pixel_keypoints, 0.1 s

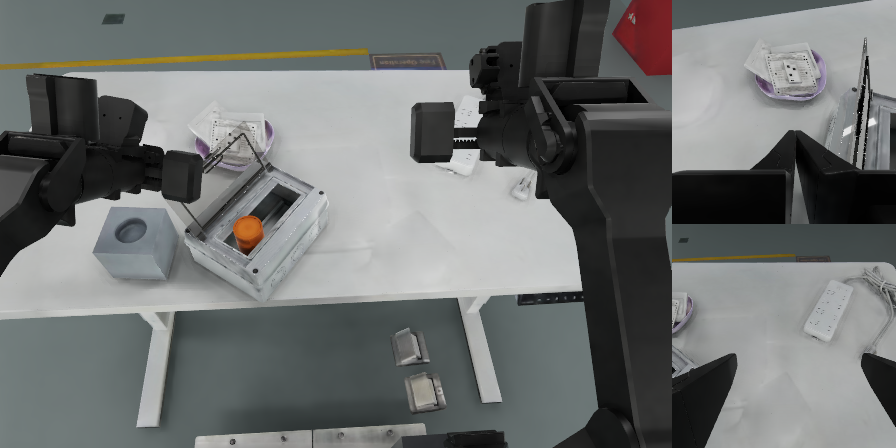R 170 -116 524, -5 -27 96, 100 -2 4, 86. L -254 -90 618, 15 -24 96, 98 19 -10, 0. Camera 639, 3 -57 -82

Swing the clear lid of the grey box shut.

R683369500596360500680358500 L271428521
